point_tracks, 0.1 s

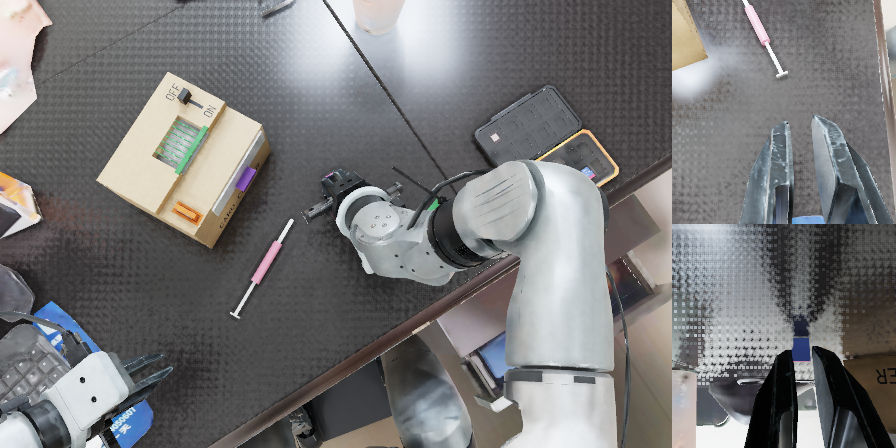R -4 -55 729, -34 -42 84, -86 50 -10, 9. L -186 149 614, 63 -30 71, 58 80 -18, 10. Camera 720, -1 -20 -98
0: (370.1, 219.8, 0.627)
1: (342.9, 174.1, 0.730)
2: (322.4, 185.7, 0.727)
10: (44.0, 429.8, 0.529)
11: (165.1, 379.1, 0.612)
12: (150.2, 355.0, 0.617)

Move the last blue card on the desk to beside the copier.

0: (366.8, 217.6, 0.626)
1: (335.9, 172.3, 0.727)
2: (322.0, 180.4, 0.725)
10: (44.0, 429.8, 0.529)
11: (164.9, 378.9, 0.612)
12: (150.2, 355.2, 0.617)
